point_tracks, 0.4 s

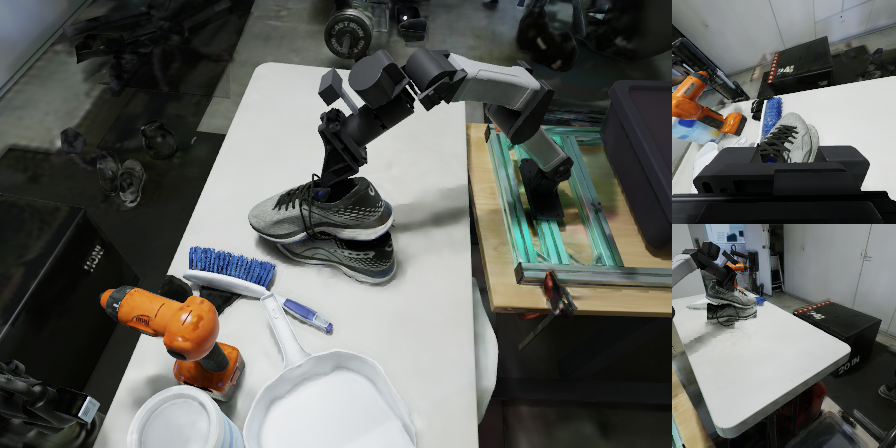R -16 -80 783, -79 48 37, 4 -57 82, 22. Camera 768, 1 -58 -81
0: (382.7, 143.0, 0.738)
1: (326.5, 185.3, 0.766)
2: (327.9, 174.1, 0.800)

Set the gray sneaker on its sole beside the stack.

0: (394.8, 149.6, 0.731)
1: (330.9, 177.6, 0.760)
2: (331.2, 171.0, 0.775)
